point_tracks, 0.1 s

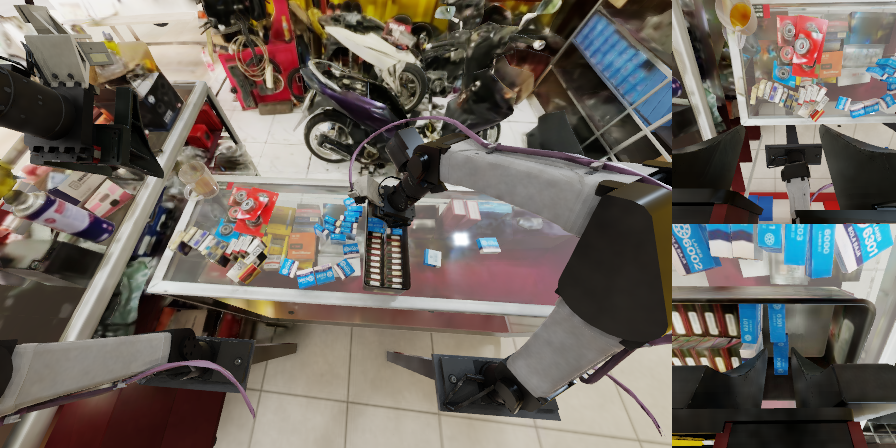R 146 -6 579, -33 43 84, 10 -87 48, 27. L -328 -90 342, 7 1 100, 100 5 -7, 87. Camera 550, -2 -48 -88
0: (419.7, 198.2, 0.478)
1: (390.7, 229.7, 0.567)
2: (390.3, 214.5, 0.590)
10: (10.6, 135.8, 0.223)
11: (161.3, 168.3, 0.339)
12: (98.6, 166.2, 0.346)

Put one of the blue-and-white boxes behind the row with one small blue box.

0: (420.5, 197.4, 0.475)
1: (391.0, 228.9, 0.565)
2: (390.7, 213.8, 0.588)
10: (10.4, 135.7, 0.222)
11: (161.2, 168.2, 0.338)
12: (98.5, 166.0, 0.346)
